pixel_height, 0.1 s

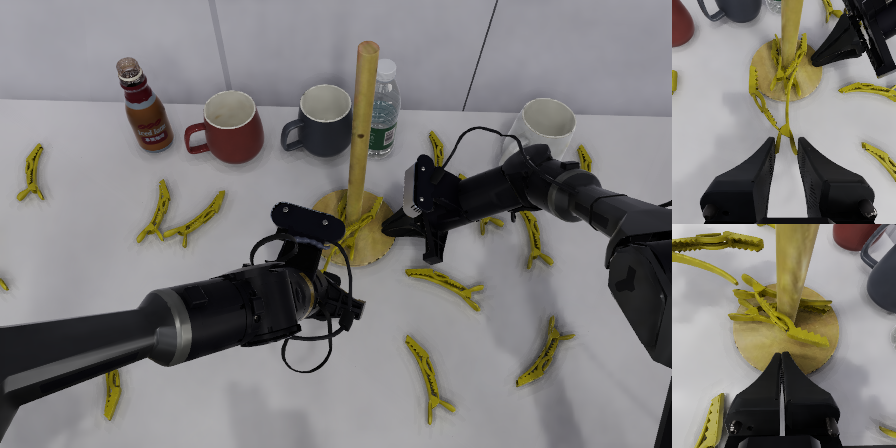R 95 672 413, -72 69 9, 9 -3 100, 0. L -14 616 292, 19 85 49, 94 -2 -34, 23. Camera 695, 2 85 53, 100 -2 0

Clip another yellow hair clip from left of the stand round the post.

R394236007498500497500 L329282078502501501477
